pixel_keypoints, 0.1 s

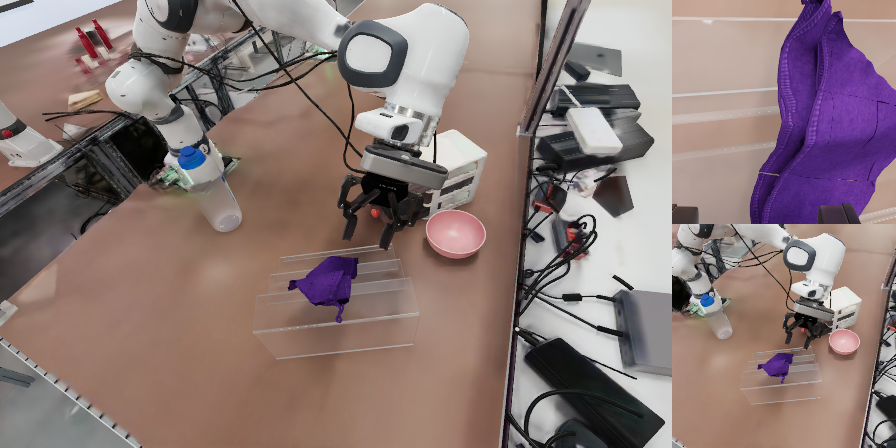R 55 30 562, -26 88 40, -96 -25 -9, 52. Camera 638, -12 -65 -75

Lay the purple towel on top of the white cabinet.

R548474526546565523510553523
